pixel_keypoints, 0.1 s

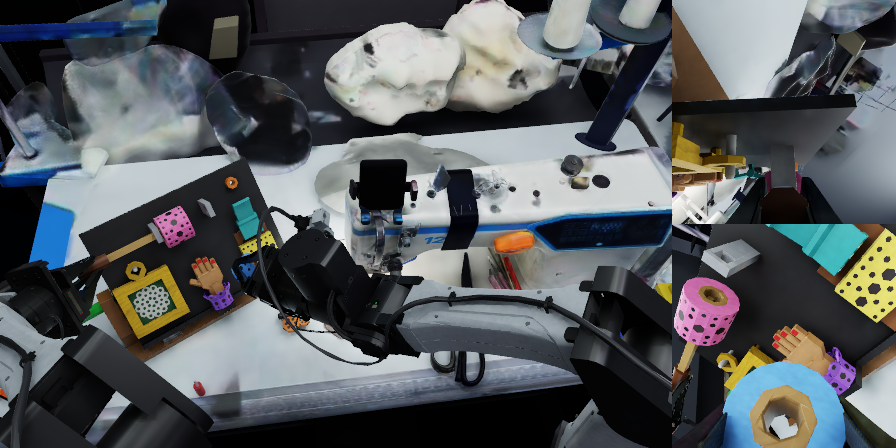R -115 67 758, -71 -16 69, 58 43 69, 48. L -339 62 750, 26 -44 86, -34 -88 -34, 17. Camera 820, 0 -58 -81

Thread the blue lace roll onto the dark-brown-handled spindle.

R465569493388532488410565474 L190643500250552501261582499
